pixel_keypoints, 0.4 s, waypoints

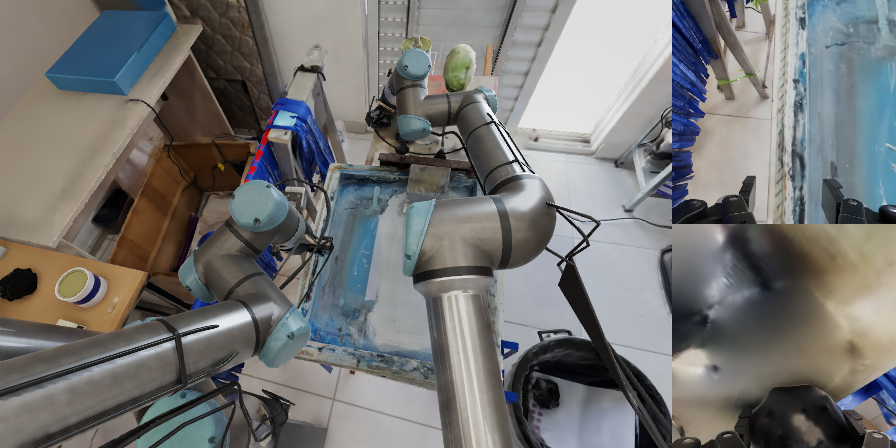R 145 -331 1087, -12 11 99, -87 47 -16, 68. L -60 60 783, 18 29 94, 97 9 -21, 53. Camera 752, -13 -52 -84

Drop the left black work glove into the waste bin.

R558309471553333471541342477 L459518500487540501460536499
